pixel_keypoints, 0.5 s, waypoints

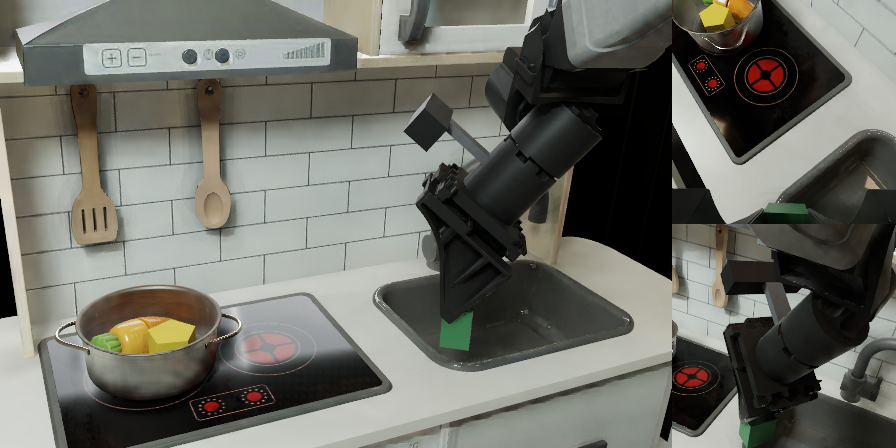R 108 72 684, -63 69 36, 20 -30 93, 34. Camera 384, 4 -92 -38

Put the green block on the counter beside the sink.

R669474440579594525592585472
